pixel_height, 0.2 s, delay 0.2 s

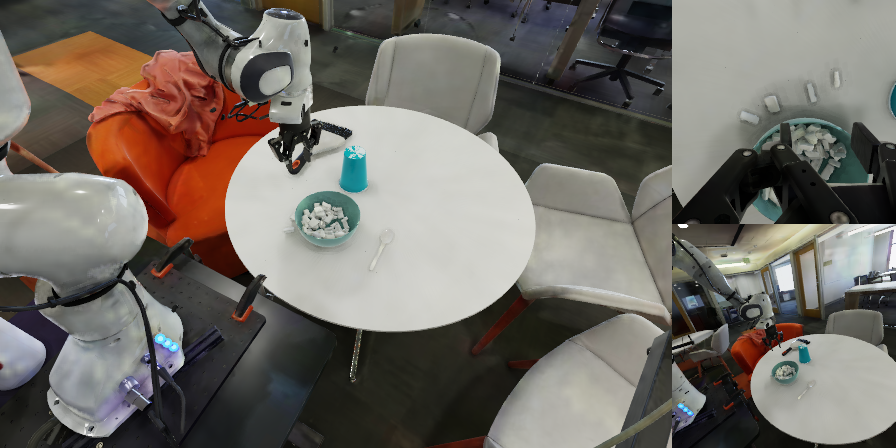R -93 583 699, -1 100 3, 78 -1 63, 50. Camera 756, 0 76 65, 100 0 0

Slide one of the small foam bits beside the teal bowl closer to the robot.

R298162171497501498499
